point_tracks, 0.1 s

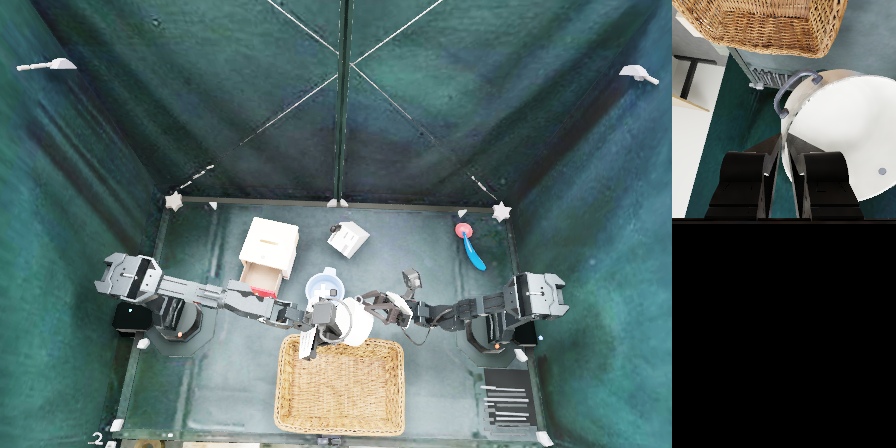R 72 203 1096, -90 -25 -35, 31 21 -93, 55. L 12 281 1055, 82 42 40, 12 -80 59, 4. Camera 1317, 2 -43 -90
0: (404.1, 312.1, 1.139)
1: (359.1, 298.2, 1.131)
2: (369.9, 309.5, 1.062)
10: (299.2, 322.7, 1.008)
11: (341.4, 334.0, 1.062)
12: (340.3, 343.4, 1.048)

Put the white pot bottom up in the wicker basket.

0: (401.0, 309.8, 1.135)
1: (356.1, 295.3, 1.126)
2: (366.9, 306.5, 1.057)
10: (299.2, 322.7, 1.008)
11: (341.3, 334.8, 1.061)
12: (340.4, 342.6, 1.050)
